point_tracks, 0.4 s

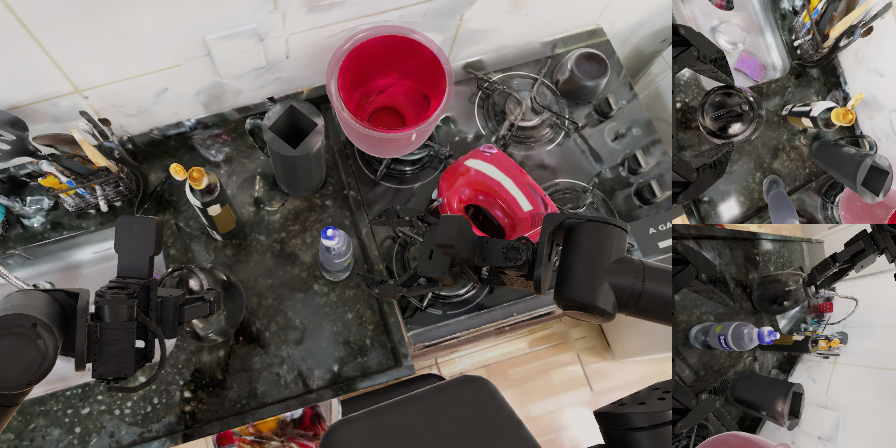R 36 37 903, -86 -8 51, 26 -92 29, 82. L -233 101 858, 2 -8 100, 100 7 -2, 79. Camera 1170, 0 -30 -95
0: (428.9, 255.8, 0.842)
1: (350.3, 277.6, 0.888)
2: (366.2, 218.1, 0.918)
10: (156.0, 308.2, 0.739)
11: (215.4, 292.6, 0.857)
12: (150.6, 287.7, 0.859)

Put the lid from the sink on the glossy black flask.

0: (429.0, 255.7, 0.842)
1: (350.4, 277.5, 0.889)
2: (366.2, 218.2, 0.918)
10: (157.5, 307.4, 0.740)
11: (202.9, 290.0, 0.859)
12: (165.3, 287.2, 0.860)
